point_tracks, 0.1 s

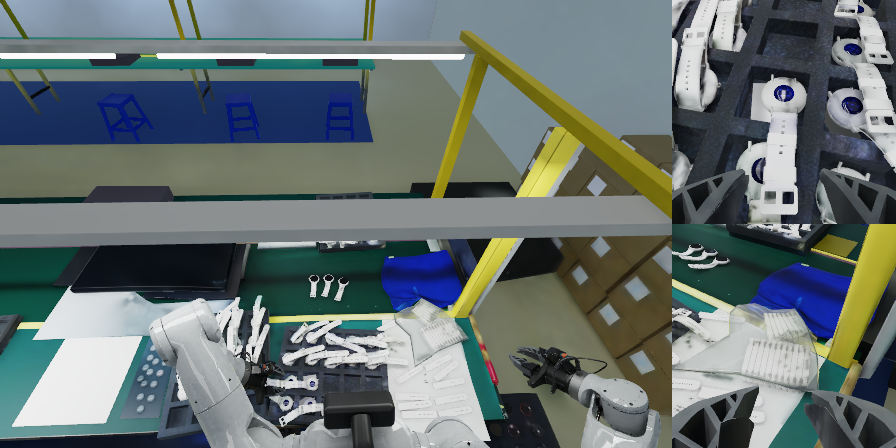R 540 390 897, -42 -10 90, 85 -38 35, 32. L -181 535 1016, 65 48 60, 13 70 -70, 40. Camera 1178, 1 -71 -71
0: (561.0, 377.4, 0.789)
1: (511.4, 359.5, 0.888)
2: (522.6, 350.2, 0.906)
10: (253.6, 376.2, 0.944)
11: (282.4, 392.2, 0.995)
12: (282.3, 373.2, 1.037)

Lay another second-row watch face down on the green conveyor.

0: (561.0, 377.4, 0.789)
1: (511.5, 359.5, 0.888)
2: (522.6, 350.2, 0.906)
10: (254.6, 376.2, 0.949)
11: (283.1, 391.3, 1.001)
12: (283.2, 374.4, 1.039)
